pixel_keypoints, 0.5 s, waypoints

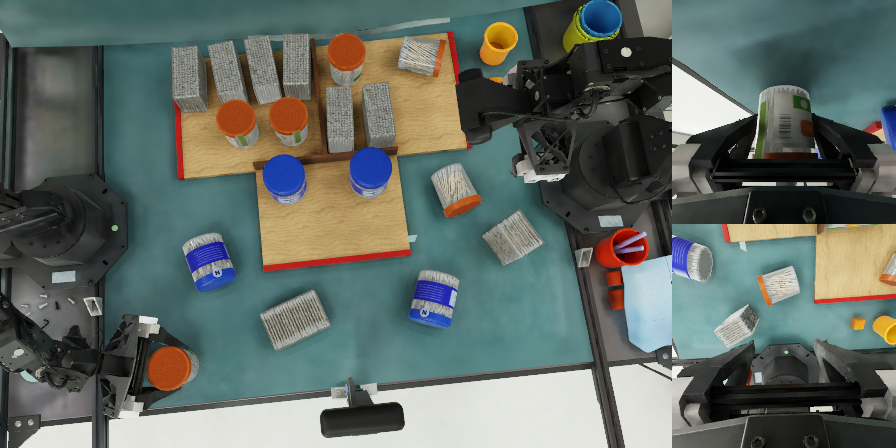R 251 -112 740, -6 21 98, -8 -97 21, 67. L -264 236 866, 64 24 73, 13 -97 21, 59. Camera 930, -1 -21 -98

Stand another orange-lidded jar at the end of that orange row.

R716326499682427499673336500 L256700438335677442328734447
